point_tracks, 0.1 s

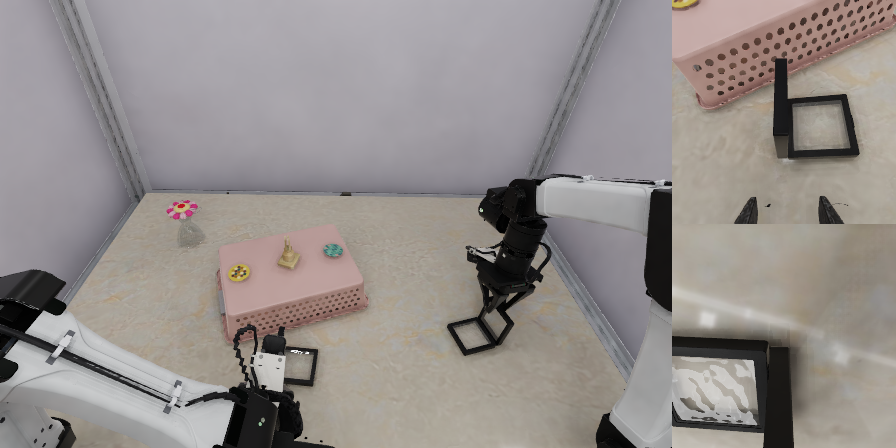R 315 160 726, -7 86 50, 96 -8 28, 34. L -105 260 583, -2 -7 100, 98 17 3, 35. Camera 650, 2 -77 -64
0: (516.0, 255.7, 0.666)
1: (484.9, 307.6, 0.719)
2: (507.9, 303.7, 0.734)
10: (253.8, 438.6, 0.463)
11: (286.8, 392.1, 0.583)
12: (252.2, 386.5, 0.582)

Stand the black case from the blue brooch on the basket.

0: (515.9, 255.6, 0.666)
1: (485.7, 307.4, 0.720)
2: (507.1, 303.8, 0.733)
10: (253.8, 438.6, 0.463)
11: (286.4, 392.0, 0.583)
12: (252.6, 386.5, 0.582)
